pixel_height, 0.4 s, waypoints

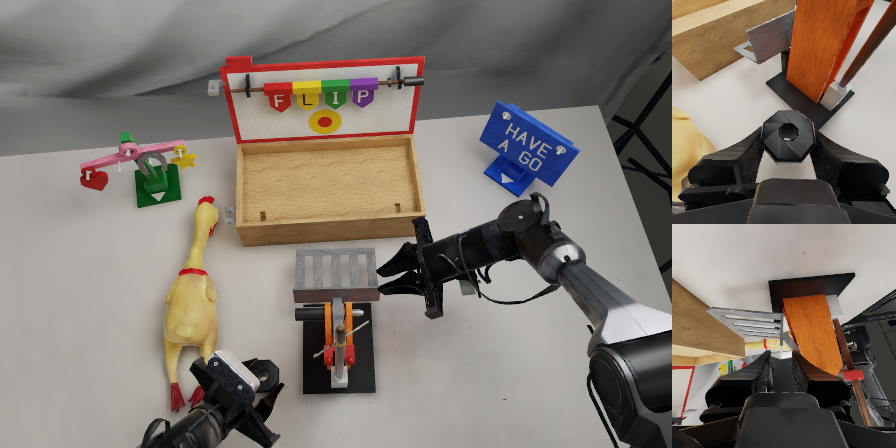R 80 767 267, -80 59 -13, 3 -17 -98, 24. L -113 830 129, 48 67 56, 75 2 -67, 50. Camera 899, 0 90 43, 100 0 0

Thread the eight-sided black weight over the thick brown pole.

R388280132500500500501 L241319157514477511458
